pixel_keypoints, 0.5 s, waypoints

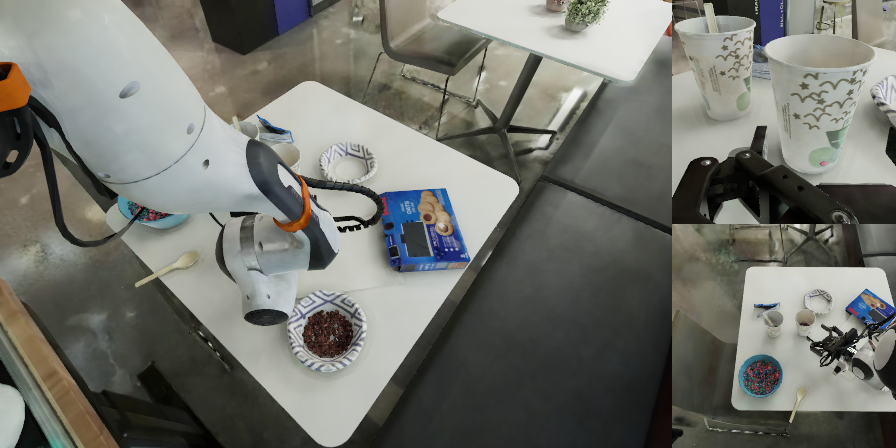R -120 -84 767, -4 -68 74, 100 -4 2, 87. Camera 650, -1 -57 -82

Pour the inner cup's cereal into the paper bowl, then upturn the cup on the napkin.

R444497499427446499470444498
